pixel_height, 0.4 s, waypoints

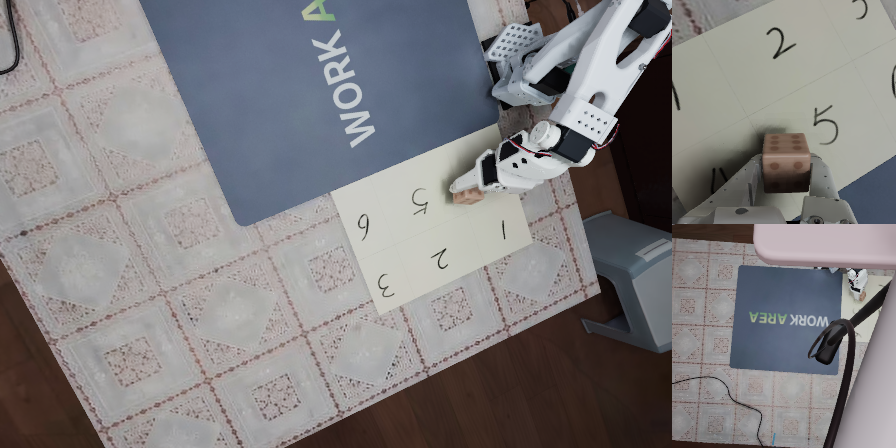R 308 572 -41, -16 93 -34, -98 -12 12, 28. Camera 622, 22 97 -14, 98 -22 0

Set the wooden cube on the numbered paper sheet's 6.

R408214047466539512489
